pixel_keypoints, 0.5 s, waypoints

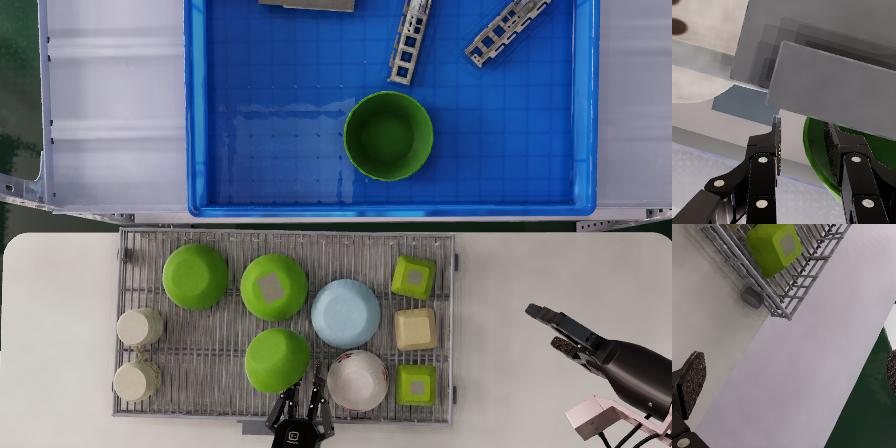R 297 146 1121, -58 -31 75, -53 -55 -64, 97. L -44 239 1277, 17 -92 36, -95 -5 32, 26. Camera 1366, -4 -7 -100

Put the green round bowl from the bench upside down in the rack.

R770702500716676501685618499 L450881487451784487480790486
